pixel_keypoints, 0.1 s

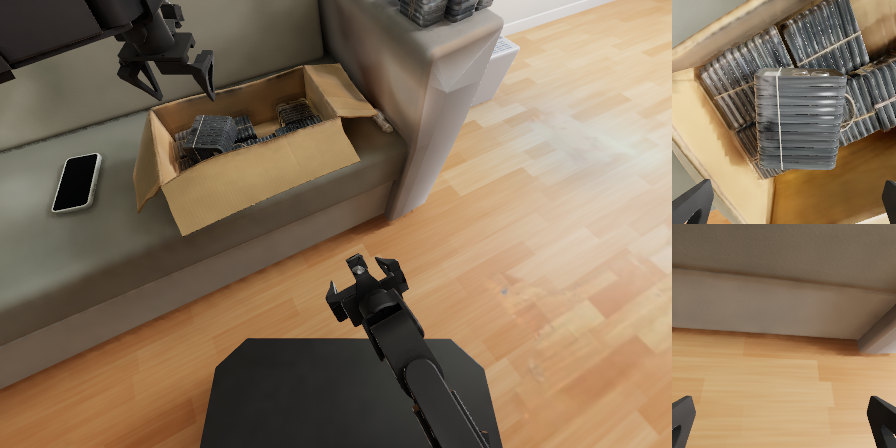R 41 102 552, -28 -39 88, 88 -46 8, 99. L -284 -245 510, 1 44 90, 100 1 -2, 98. Base. Camera 520, 0 -50 -87

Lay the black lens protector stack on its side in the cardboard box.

R545634500494595500546554500 L310202490384307492319306494
